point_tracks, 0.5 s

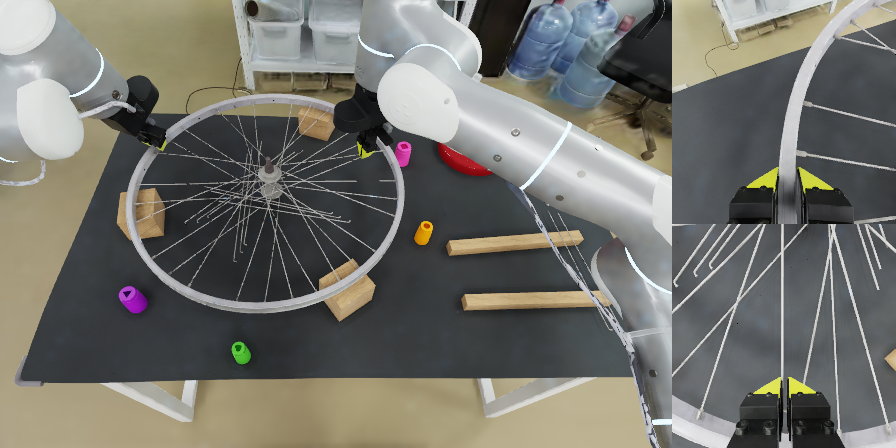R 67 -160 860, -9 58 81, -47 -74 48, 4. L -404 -180 877, 9 27 96, 93 33 -18, 14. Camera 722, 4 -56 -83
0: (375.2, 107.7, 0.763)
1: (368.9, 155.5, 0.854)
2: (363.4, 148.4, 0.866)
10: (125.3, 116.2, 0.762)
11: (164.3, 146.7, 0.874)
12: (151.7, 142.3, 0.880)

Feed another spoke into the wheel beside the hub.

0: (347.1, 121.2, 0.754)
1: (342.2, 168.2, 0.845)
2: (337.8, 162.1, 0.854)
10: (125.4, 116.3, 0.762)
11: (161.7, 145.8, 0.875)
12: (154.3, 143.2, 0.879)
